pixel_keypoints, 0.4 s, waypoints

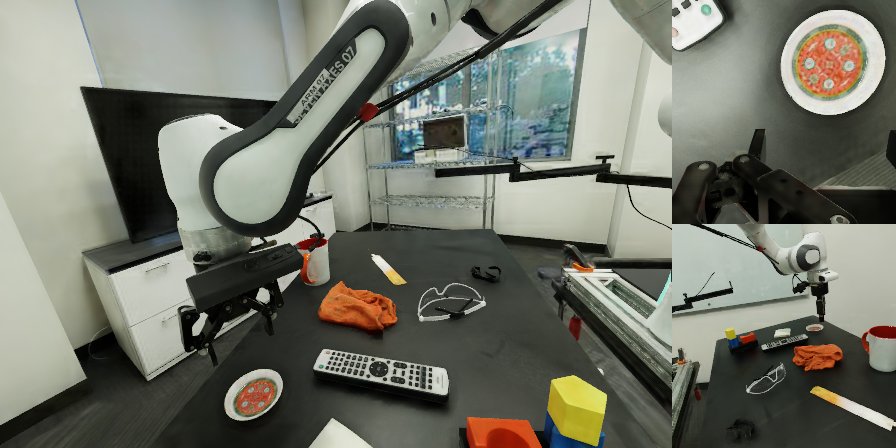R -149 200 435, 9 95 30, -77 26 -58, 88. Camera 360, -12 -95 -28

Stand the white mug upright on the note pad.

R436487724459566668431584736
